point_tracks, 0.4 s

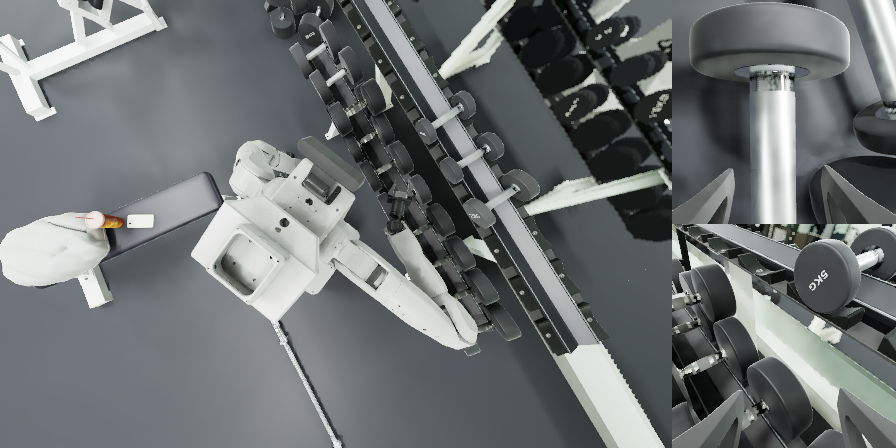R 303 -184 1000, 22 -96 19, 96 17 -23, 57. L -327 -299 1651, -50 32 81, -84 -43 -34, 53. Base. Camera 1708, 4 -10 -99
0: (397.7, 208.5, 0.977)
1: (393.5, 182.8, 1.009)
2: (410.7, 185.0, 0.992)
10: (298.4, 176.6, 1.554)
11: (288.4, 182.2, 1.638)
12: (297.1, 186.9, 1.663)
base: (0.000, 0.000, 0.000)

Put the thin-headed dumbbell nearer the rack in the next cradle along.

0: (397.7, 208.5, 0.977)
1: (393.3, 182.8, 1.009)
2: (410.8, 185.1, 0.992)
10: (298.4, 176.7, 1.573)
11: (288.7, 182.3, 1.658)
12: (297.3, 186.8, 1.682)
